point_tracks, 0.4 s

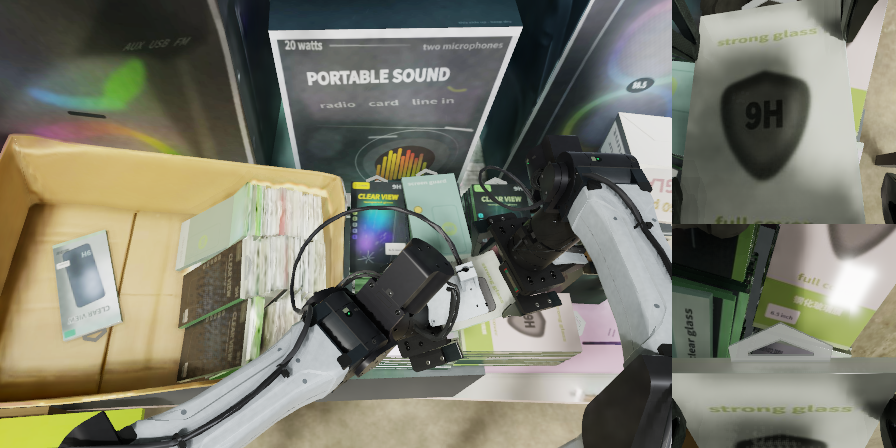R 232 83 703, -22 53 82, 31 84 -45, 96. L 143 115 674, 58 5 82, 31 91 -27, 98. Camera 1537, 0 -47 -88
0: (541.5, 239.9, 0.605)
1: (477.0, 246.7, 0.730)
2: (513.8, 317.6, 0.677)
10: (397.2, 314.9, 0.576)
11: (453.5, 347.3, 0.658)
12: (422.7, 266.7, 0.690)

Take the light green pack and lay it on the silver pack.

0: (541.5, 239.9, 0.605)
1: (479.1, 250.4, 0.727)
2: (511.6, 313.2, 0.680)
10: (402.7, 316.0, 0.584)
11: (457.6, 348.5, 0.665)
12: (427.0, 268.5, 0.698)
